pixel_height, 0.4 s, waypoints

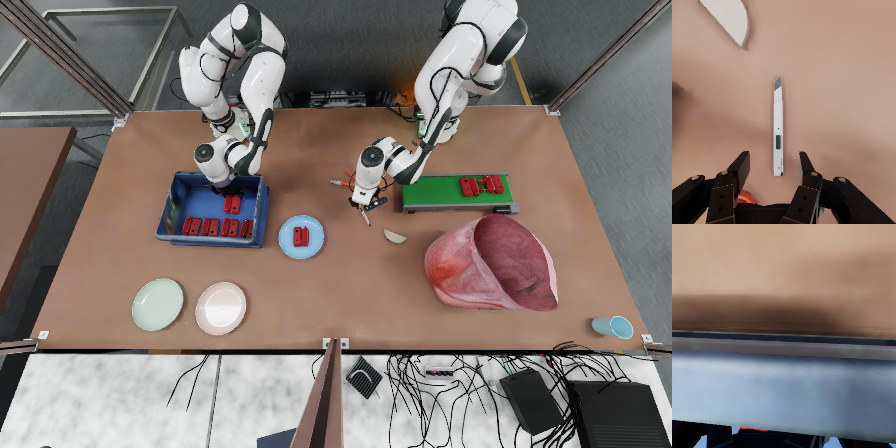R -501 1039 519, -10 99 4, 100 10 0, 66. L 102 981 451, 0 100 0, -91 0 -42, 54. Camera 1056, -1 94 34, 100 2 0

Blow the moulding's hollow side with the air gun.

R234196018499500500515 L363204075500500500501
